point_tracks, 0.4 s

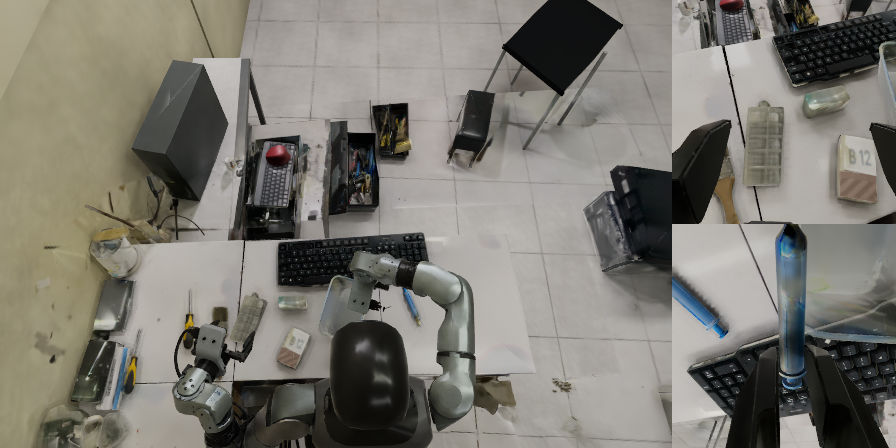R 90 156 1009, 16 40 90, -93 -25 28, 13. L -226 236 869, 28 -48 83, 95 25 -17, 82. Camera 1096, -2 -40 -91
0: (366.7, 270.8, 0.900)
1: (377.1, 286.3, 1.004)
2: (364.7, 282.5, 1.013)
10: (204.4, 372.8, 0.769)
11: (255.4, 336.8, 0.861)
12: (213.9, 323.3, 0.878)

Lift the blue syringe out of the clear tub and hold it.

0: (423.6, 265.0, 0.909)
1: (432.2, 284.1, 1.004)
2: (424.7, 281.6, 1.013)
10: (204.4, 372.9, 0.769)
11: (255.4, 336.8, 0.861)
12: (213.8, 323.3, 0.878)
